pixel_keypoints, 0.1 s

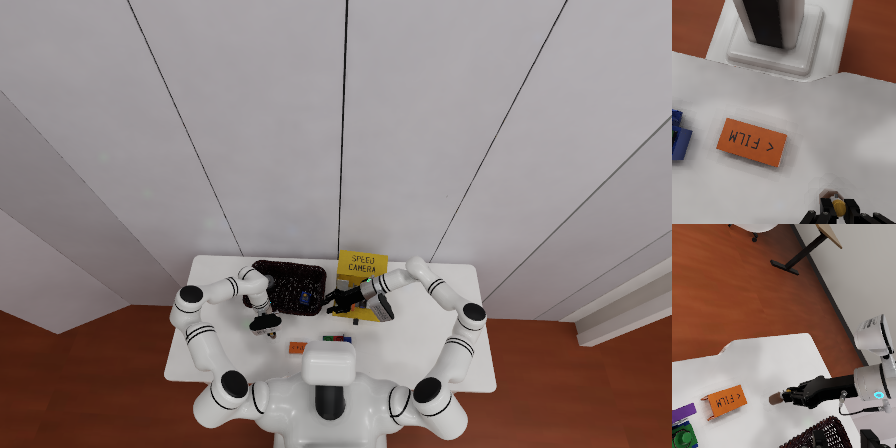R -28 270 1219, -85 41 32, -52 -74 -43, 33. L -235 391 1348, 6 70 72, -98 18 -10, 13. Camera 1435, 1 -52 -85

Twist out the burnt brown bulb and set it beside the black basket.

R523604500497631502486614498 L431638513434666510440664509
